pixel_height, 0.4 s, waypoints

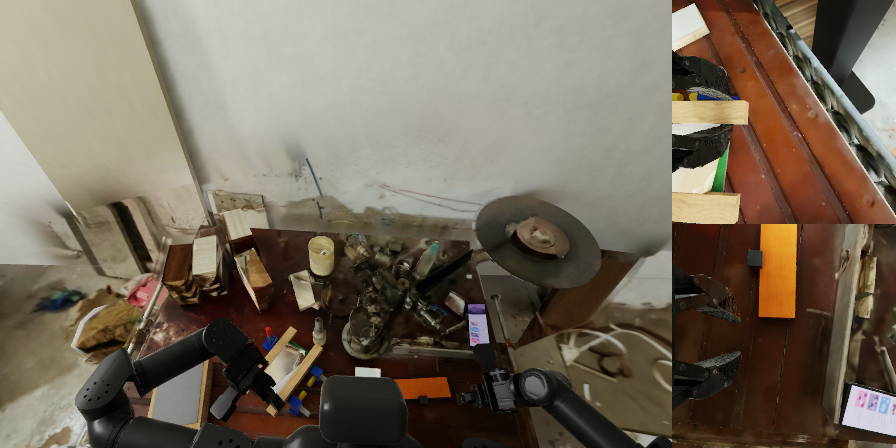R 424 1153 324, -2 98 20, 100 1 7, 39. L -175 1140 304, 24 96 -15, -79 28 54, 31. Camera 1226, 1 74 68, 100 -1 0

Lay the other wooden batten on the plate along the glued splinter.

R469400074499501500501 L275404087500502500469
